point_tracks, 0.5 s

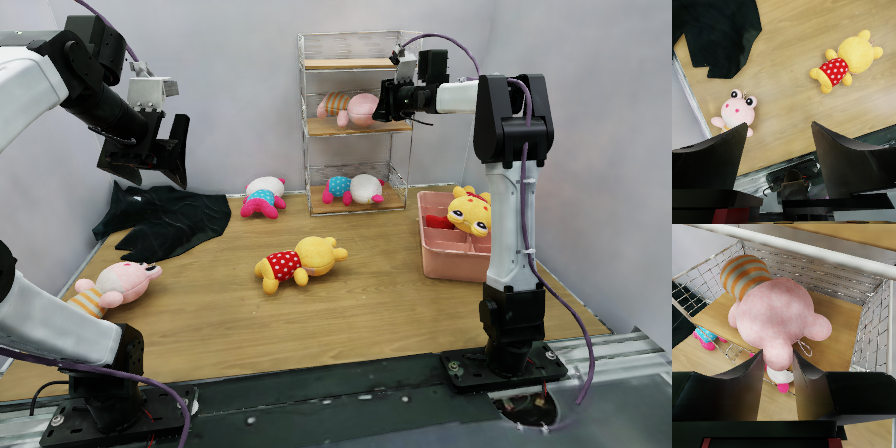R 120 -296 970, -57 -26 78, 82 -31 49, 31. L -303 -81 624, 13 27 95, 98 9 -16, 82. Camera 533, 0 -86 -50
0: (413.6, 114.4, 0.876)
1: (373.4, 115.0, 0.957)
2: (387.9, 111.9, 0.982)
10: (109.9, 142.9, 0.510)
11: (187.2, 179.0, 0.616)
12: (133.9, 174.7, 0.632)

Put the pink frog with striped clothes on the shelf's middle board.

0: (411.7, 115.3, 0.881)
1: (377.5, 113.9, 0.972)
2: (383.3, 112.7, 0.981)
10: (109.9, 142.8, 0.510)
11: (187.2, 178.9, 0.616)
12: (133.9, 174.6, 0.632)
